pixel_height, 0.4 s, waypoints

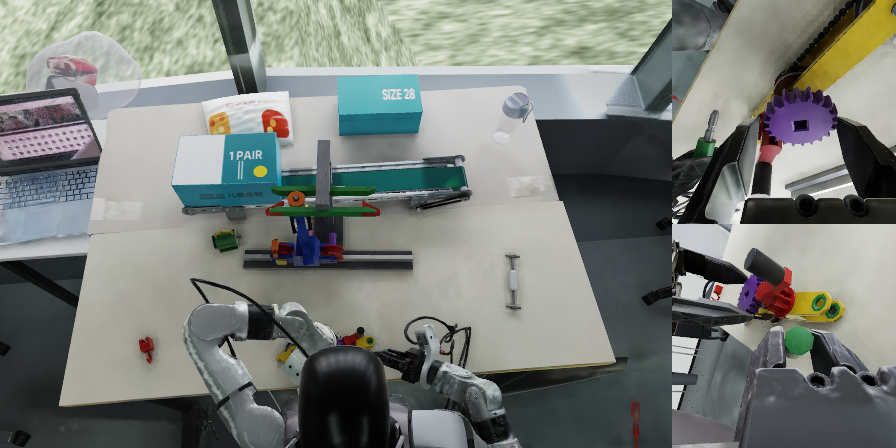R 75 1014 197, -84 38 38, 51 78 36, 17. L -31 1004 220, 18 97 19, -71 0 71, 52. Camera 1063, -1 90 45, 100 2 0

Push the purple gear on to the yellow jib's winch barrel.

R380356049500500500483 L329346049499500500459
